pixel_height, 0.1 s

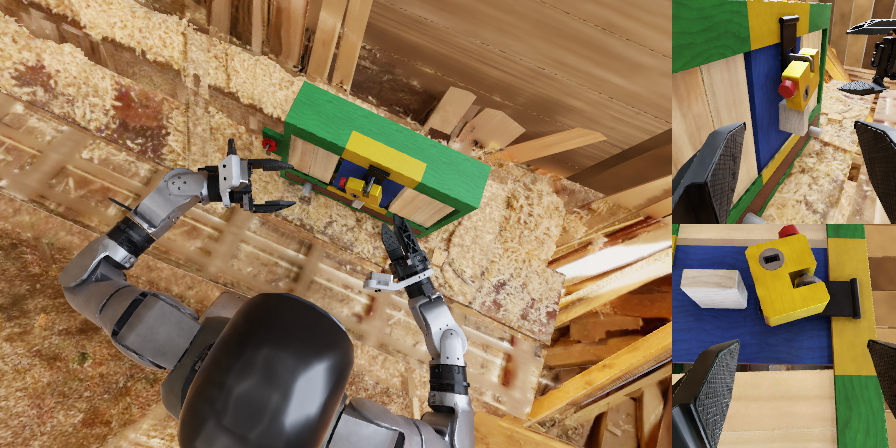R 209 664 163, -39 -1 92, -2 -100 -1, 70. L 26 651 223, 100 1 10, 10 1 -100, 60. Camera 857, 16 96 23, 99 -16 0

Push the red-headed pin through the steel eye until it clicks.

R391226188497500500501 L289185206500500500501
